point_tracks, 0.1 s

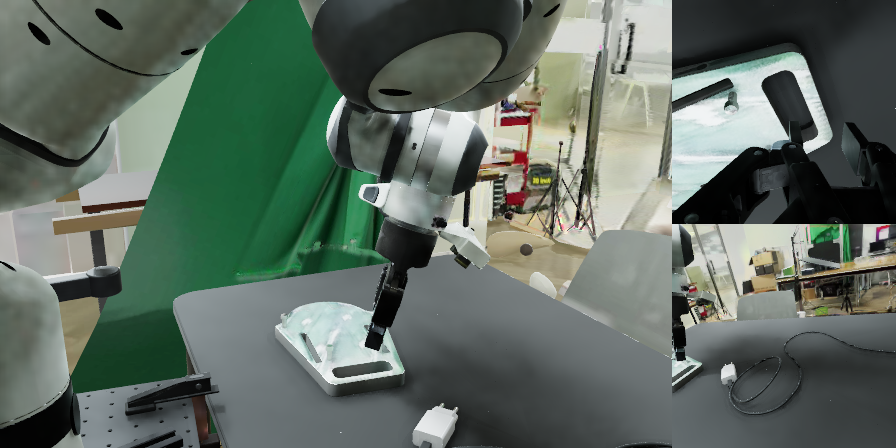R 55 155 827, -29 94 19, -11 16 -98, 36. Camera 457, 0 -96 -27
0: (401.7, 255.3, 0.805)
1: (376.0, 328.6, 0.855)
2: (374.3, 342.6, 0.800)

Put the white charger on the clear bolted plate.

0: (403.9, 244.6, 0.783)
1: (384.3, 321.9, 0.833)
2: (372.3, 332.7, 0.781)
